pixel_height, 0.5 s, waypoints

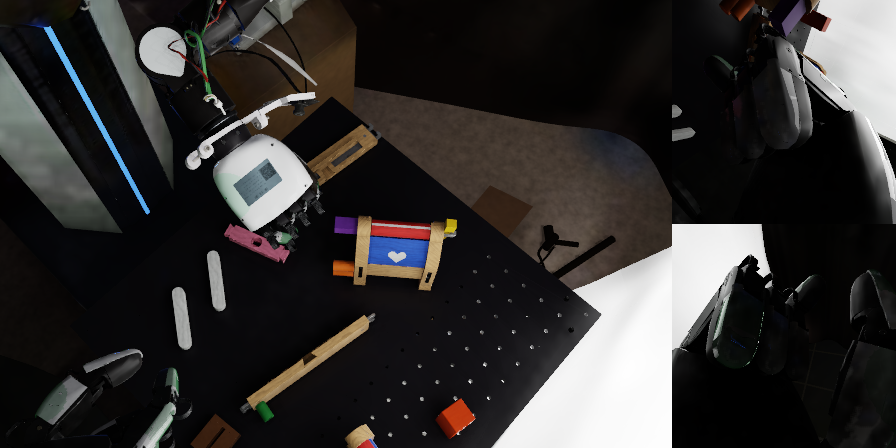R -169 644 140, 39 -18 90, -90 15 42, 22, tips 38 95 69, 39 49 74, 23 75 5, 40 72 -8, 55 70 -19. L -75 816 380, -6 100 -4, 59 0 -80, 44, tips 16 -108 83, 17 -37 84, 14 -73 18, 31 -73 7, 48 -74 -3. Camera 913, 0 91 41, 100 0 0

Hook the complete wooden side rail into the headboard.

R150371269500500500506t500499500i500501500m500500500 L304169044498493498505t500501500i500500500m500500500r500500500
